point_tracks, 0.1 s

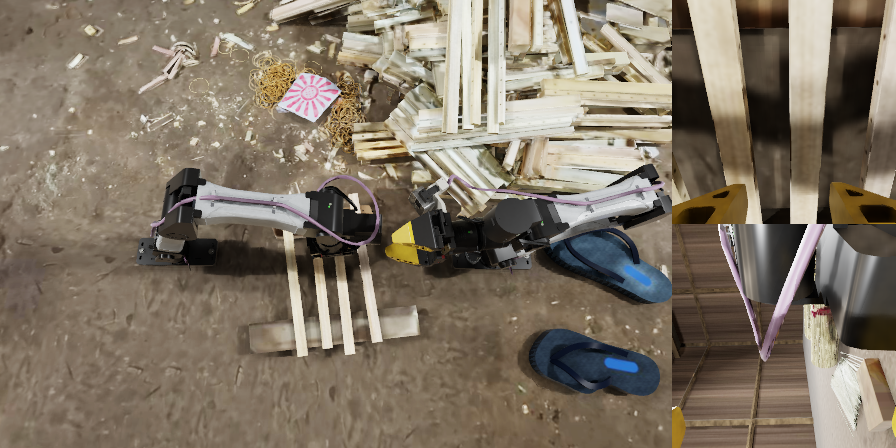R 102 35 694, -99 12 -3, 0 29 96, 91. L -8 56 931, 3 29 96, 99 -13 1, 38. Camera 1031, 0 -28 -96
0: (464.4, 236.2, 0.698)
1: (400.4, 236.3, 0.640)
2: (391.4, 251.9, 0.747)
10: (330.2, 234.8, 0.816)
11: (345.0, 246.7, 0.932)
12: (320.2, 250.0, 0.931)

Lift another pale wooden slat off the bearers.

0: (464.4, 236.2, 0.698)
1: (400.4, 236.2, 0.640)
2: (391.4, 251.9, 0.748)
10: (337.7, 238.2, 0.828)
11: (348.0, 249.3, 0.946)
12: (321.9, 252.1, 0.941)
